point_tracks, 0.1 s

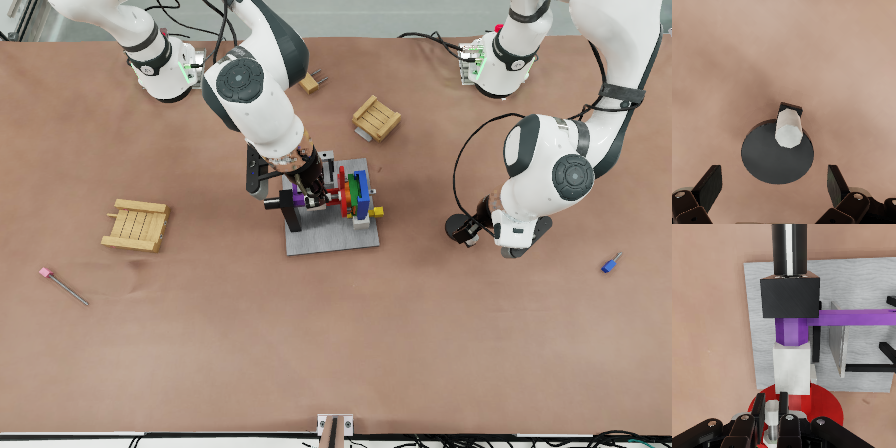R -29 -62 789, 27 38 88, -9 -91 42, 15. L 328 0 885, -10 22 97, -76 62 -21, 89. Camera 932, -2 -34 -94
0: (303.8, 167.8, 0.682)
1: (323.4, 203.0, 0.781)
2: (322.3, 189.0, 0.796)
10: (493.4, 212.1, 0.768)
11: (452.8, 237.7, 0.873)
12: (482.5, 210.8, 0.897)

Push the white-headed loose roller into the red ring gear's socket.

0: (311.3, 167.8, 0.682)
1: (330.0, 200.0, 0.784)
2: (329.2, 192.1, 0.792)
10: (493.3, 212.2, 0.769)
11: (452.9, 237.7, 0.874)
12: (482.5, 210.9, 0.897)
